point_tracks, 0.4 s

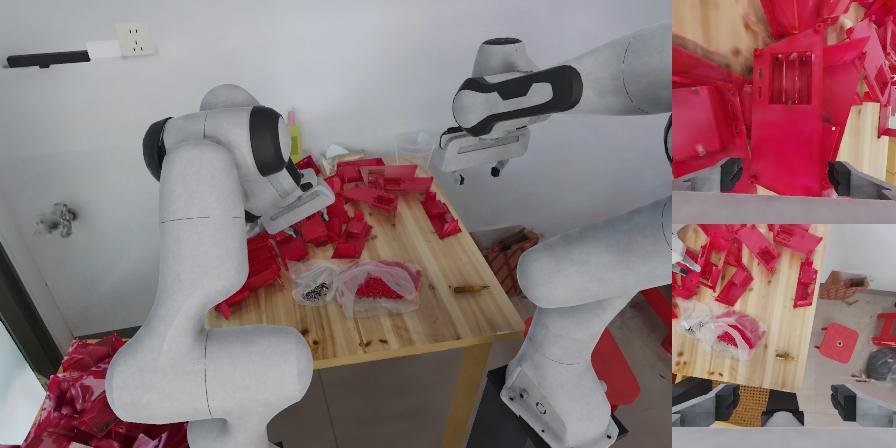R 305 -104 1063, 2 80 60, 94 -22 25, 78. L -71 3 1324, 47 69 56, 87 -46 -17, 76. Camera 887, 0 -79 -62
0: (487.0, 124.2, 0.991)
1: (457.8, 179.8, 1.051)
2: (497.4, 171.2, 1.075)
10: (286.2, 192.6, 1.257)
11: (325.3, 216.7, 1.316)
12: (294.2, 233.1, 1.332)

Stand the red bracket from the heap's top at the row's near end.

10: (289.2, 197.0, 1.268)
11: (328.3, 220.2, 1.326)
12: (297.1, 236.8, 1.343)
